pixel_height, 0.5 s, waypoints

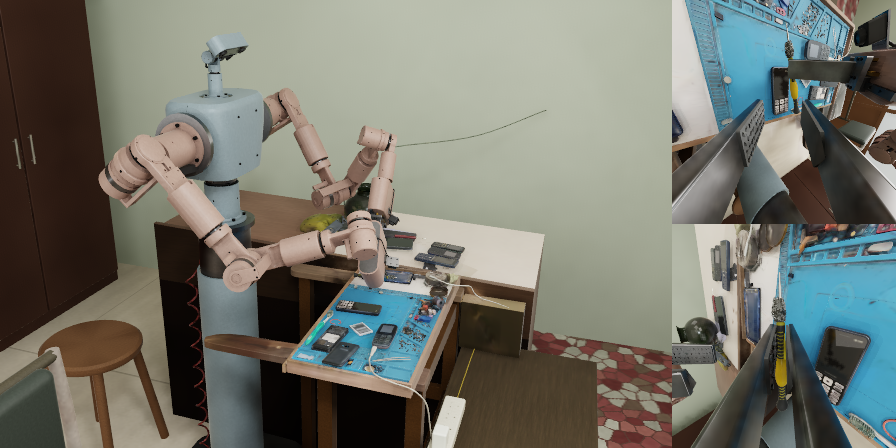R 127 761 1666, 22 74 64, -10 67 -74, 7. L 109 704 1744, -17 79 -59, -22 -61 -76, 35. Camera 858, 0 34 94, 100 0 0

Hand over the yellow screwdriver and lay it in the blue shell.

R379272105516515497493 L370249153500500500499
